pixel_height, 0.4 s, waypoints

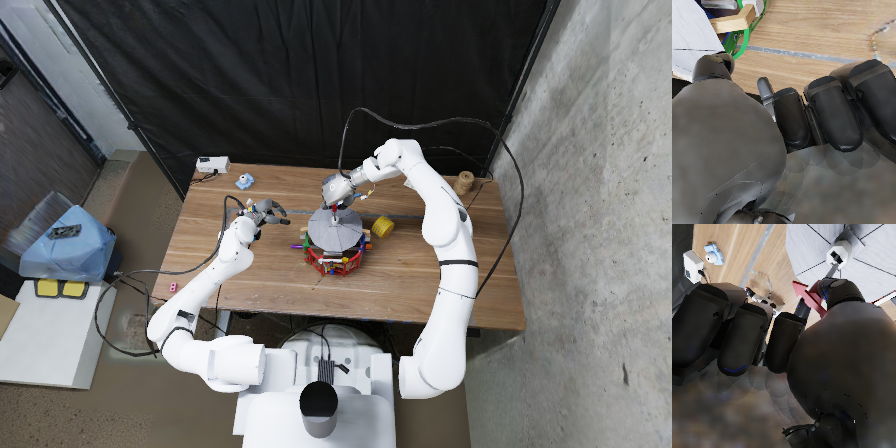R 4 1037 687, 1 93 37, 100 2 -7, 13, tips -68 -151 227, -67 -172 228, -31 -138 134, -12 -143 127, 7 -146 125. L -173 1116 689, 56 83 0, -42 29 86, 31, tips -53 150 220, -52 191 221, -18 147 127, 0 153 117, 17 159 112. Camera 1378, 1 86 51, 100 -1 0

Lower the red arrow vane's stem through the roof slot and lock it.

R335207341500498500487l500500500 L286219263500500500502t500500500i501498500r500500500
